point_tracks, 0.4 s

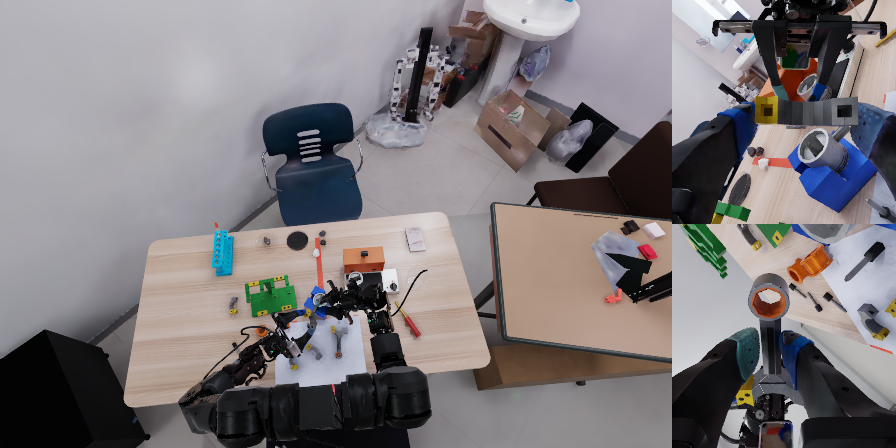R -56 263 1132, -86 25 45, 42 85 32, 13. L -81 292 1087, 82 -51 27, 42 85 32, 58. Camera 1251, -2 -50 -87
0: (351.5, 300.9, 1.078)
1: (316.1, 302.6, 1.127)
2: (320.6, 310.6, 1.137)
10: (275.4, 343.1, 1.055)
11: (315.0, 329.3, 1.100)
12: (303.7, 309.8, 1.075)

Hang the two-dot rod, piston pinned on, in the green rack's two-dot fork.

0: (351.5, 300.8, 1.078)
1: (314.9, 300.3, 1.124)
2: (321.9, 312.8, 1.140)
10: (275.6, 343.0, 1.055)
11: (312.4, 324.5, 1.093)
12: (307.0, 315.0, 1.081)
